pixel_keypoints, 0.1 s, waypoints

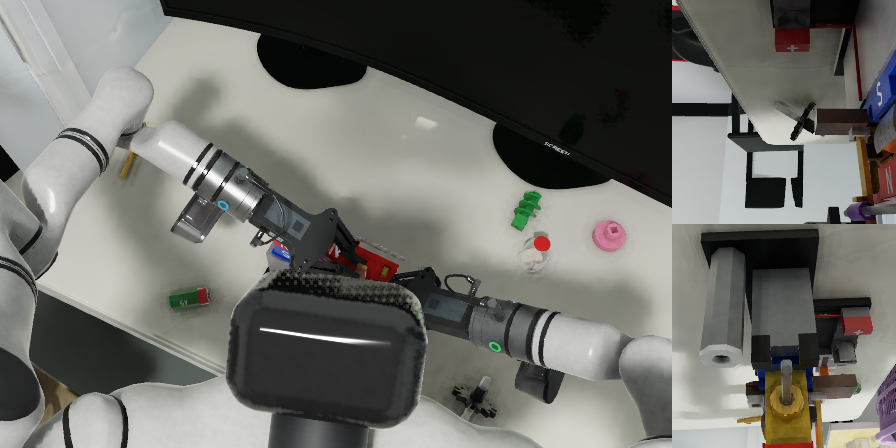R 50 84 857, -77 -15 62, -46 80 -38, 12. L 21 52 850, 82 55 14, 47 -80 38, 13. Camera 981, 0 -42 -91

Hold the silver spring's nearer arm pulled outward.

R628640500545591500536619502 L434480497522549497512578499
